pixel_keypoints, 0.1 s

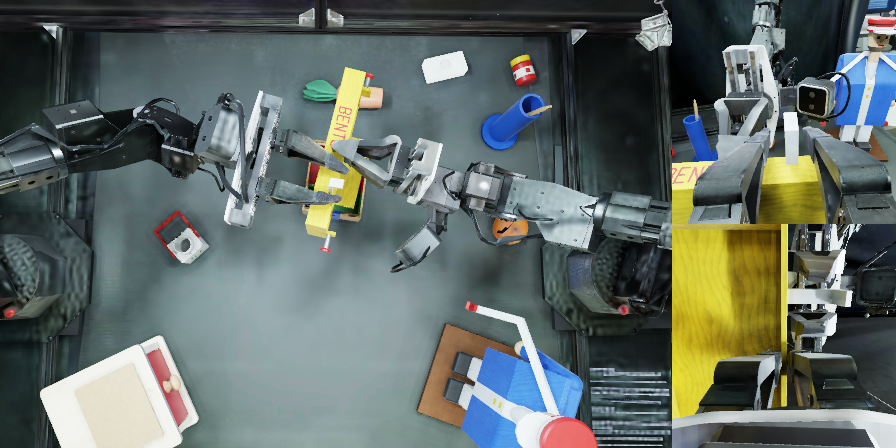R 7 -90 601, -97 -25 0, 3 -13 -99, 4. L 0 -47 572, 97 25 2, -25 96 -14, 26. Camera 835, 4 -11 -99

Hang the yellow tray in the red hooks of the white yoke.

R602428497506394493507387501 L398400501493470501503409502
